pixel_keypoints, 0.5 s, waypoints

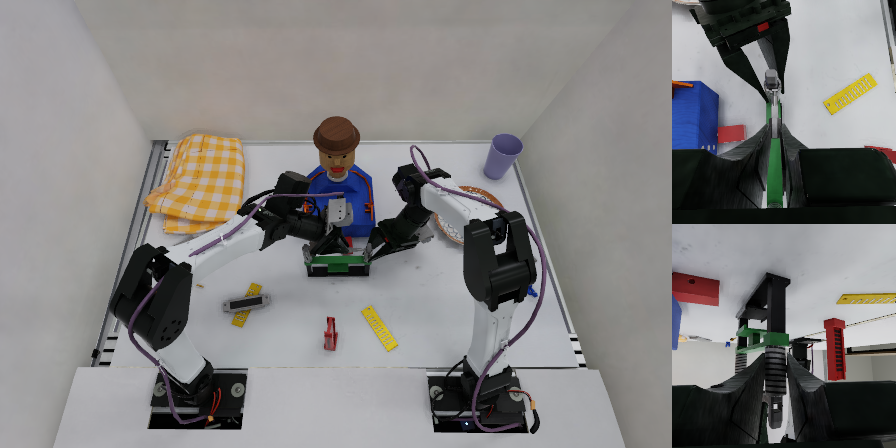R 87 75 949, -44 64 63, 46 76 -45, 20. L 22 53 900, 89 26 38, -1 83 -56, 11. Camera 935, -2 -53 -85

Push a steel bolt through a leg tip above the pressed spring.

R561504522535546517540555526 L462511495510537499510525492
